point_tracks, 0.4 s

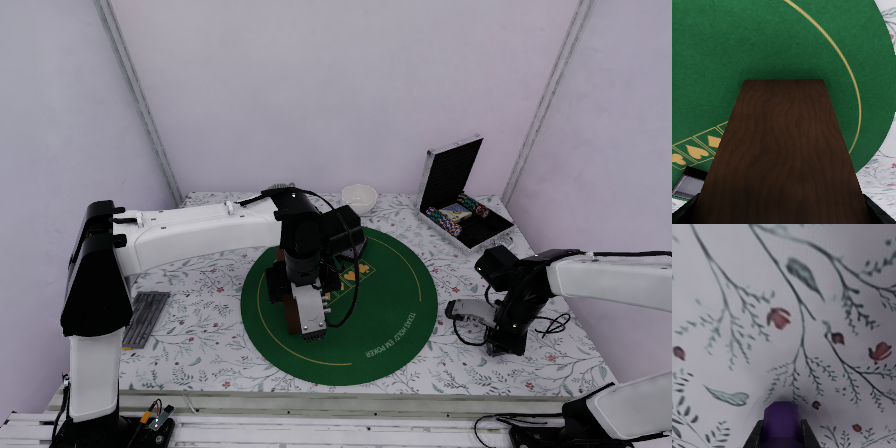R 335 260 667, 0 76 65, 50 -56 66, 21. L -65 138 641, -7 57 82, -97 16 -19, 86. Camera 655, 0 -76 -65
0: (515.3, 314.5, 0.589)
1: (493.0, 355.3, 0.654)
2: (496.2, 339.4, 0.681)
10: (302.8, 264.6, 0.543)
11: (277.7, 297.4, 0.631)
12: (329.1, 286.9, 0.651)

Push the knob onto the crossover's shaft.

0: (519.3, 299.0, 0.565)
1: (484.6, 334.8, 0.641)
2: (488.0, 323.6, 0.660)
10: (304.1, 265.6, 0.546)
11: (282.3, 298.1, 0.634)
12: (326.9, 288.7, 0.653)
